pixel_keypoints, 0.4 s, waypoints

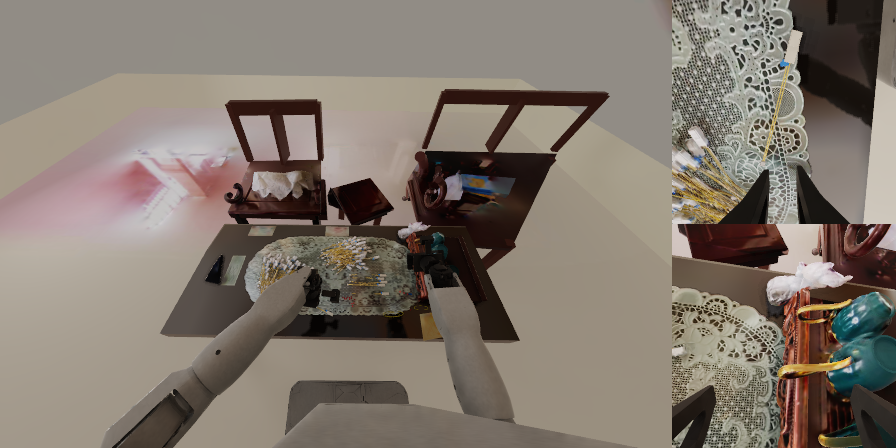R 351 127 843, 10 -21 97, 99 -10 -12, 89. L -92 295 787, -2 62 78, -15 77 -62, 18. Base. Camera 914, 0 -63 -78

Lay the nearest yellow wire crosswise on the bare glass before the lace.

L476604544475630533481612540 B500500500
